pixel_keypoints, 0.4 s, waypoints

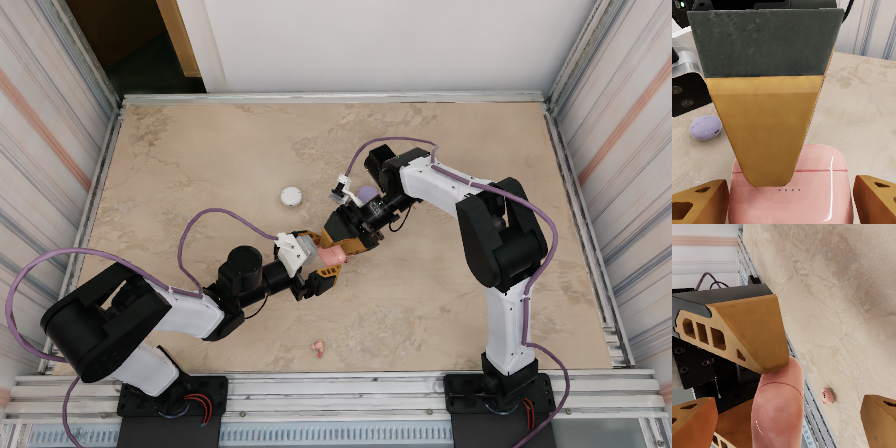R -5 45 937, -78 60 15, 37 25 90, 70. L -19 59 926, 84 -35 41, 52 74 -42, 60. Camera 962, -1 -49 -87

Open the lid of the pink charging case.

R548482499489529493506546498 L435581497495556505485532486
